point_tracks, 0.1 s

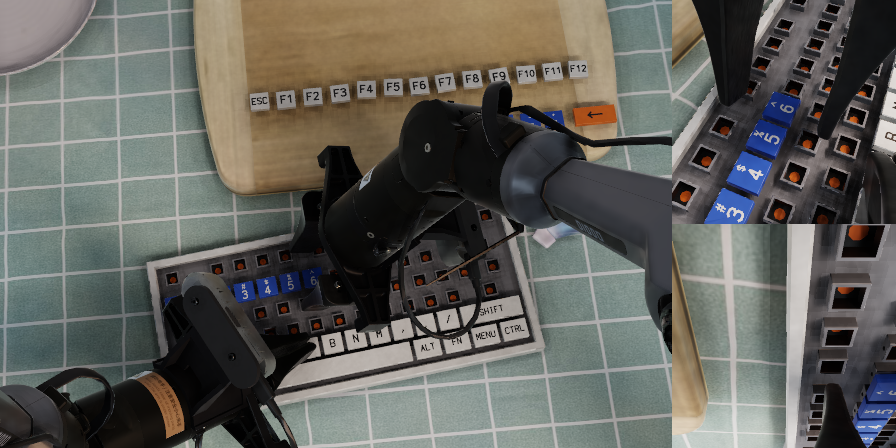R -18 39 874, -46 40 79, 20 92 -34, 43. L -32 98 856, 69 -25 68, 55 78 -28, 0. Camera 872, -3 -33 -94
0: (387.4, 212.7, 0.779)
1: (306.0, 236.9, 0.885)
2: (321.0, 310.0, 0.864)
10: (174.8, 403.4, 0.775)
11: (302.6, 359.1, 0.854)
12: (288.8, 338.5, 0.859)

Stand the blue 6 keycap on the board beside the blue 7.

0: (386.8, 213.9, 0.780)
1: (305.0, 238.0, 0.886)
2: (321.1, 312.3, 0.864)
10: (173.0, 406.6, 0.778)
11: (298.3, 364.6, 0.859)
12: (284.6, 344.0, 0.865)
